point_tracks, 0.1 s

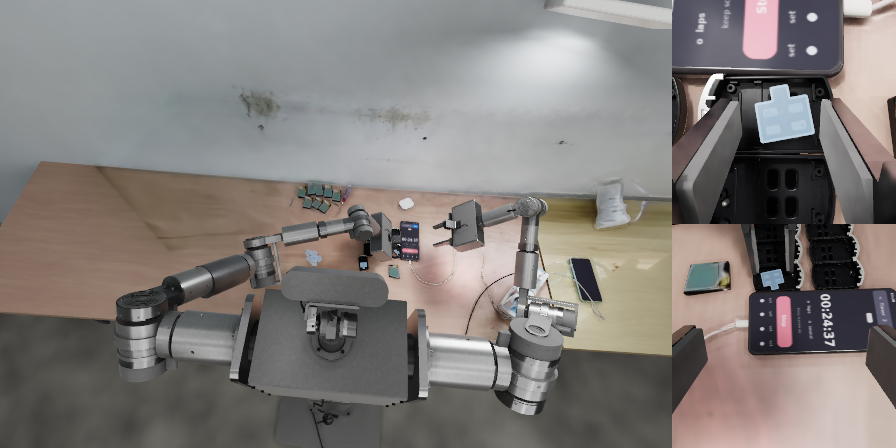R 347 41 1224, -65 30 70, 12 -87 48, 62. L 216 95 1326, 51 44 74, -6 88 -48, 30. Camera 1236, 1 -48 -88
0: (468.9, 225.5, 1.140)
1: (437.3, 246.5, 1.204)
2: (436.9, 225.5, 1.244)
10: (380.7, 236.3, 1.238)
11: (394.3, 255.8, 1.314)
12: (394.1, 243.6, 1.338)

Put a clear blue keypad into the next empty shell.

0: (468.9, 225.5, 1.140)
1: (437.2, 246.5, 1.204)
2: (436.9, 225.6, 1.244)
10: (380.7, 236.3, 1.237)
11: (394.4, 256.9, 1.312)
12: (394.1, 242.6, 1.340)
